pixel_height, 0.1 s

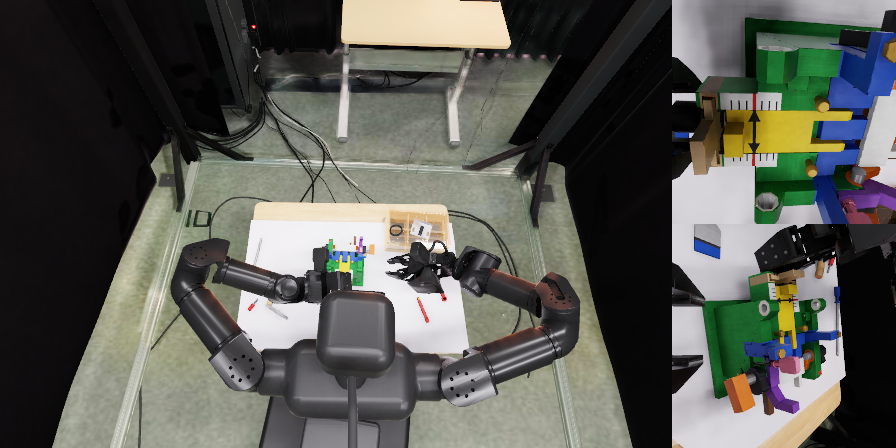R 198 1211 459, -80 57 18, 23 1 97, 36. L 32 1261 390, 42 88 23, 91 -42 -5, 35. Camera 1337, 1 89 46, 100 -1 0

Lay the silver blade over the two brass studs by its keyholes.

R391268126500500500501 L342291078500500500501
